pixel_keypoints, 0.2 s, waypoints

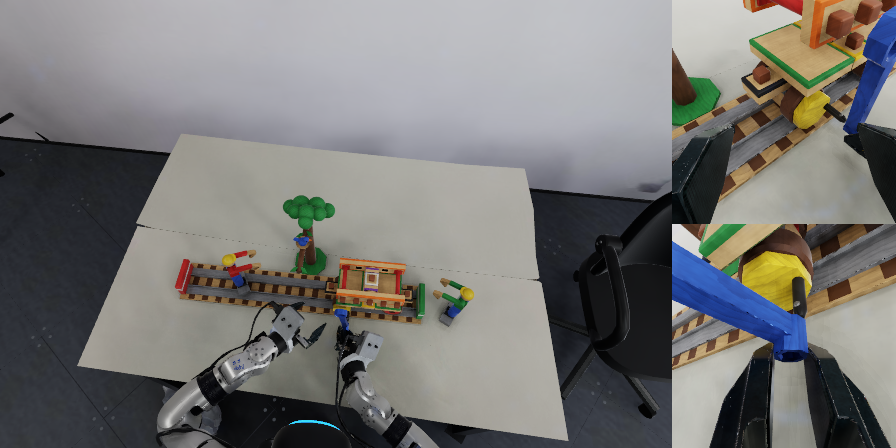R 19 266 1042, -21 -59 78, 78 37 50, 15. L -57 216 989, 65 -40 65, 71 61 -34, 70. Camera 1073, 1 -49 -87

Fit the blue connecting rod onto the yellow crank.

R520723501505659506512662499 L438681500488655501464619499
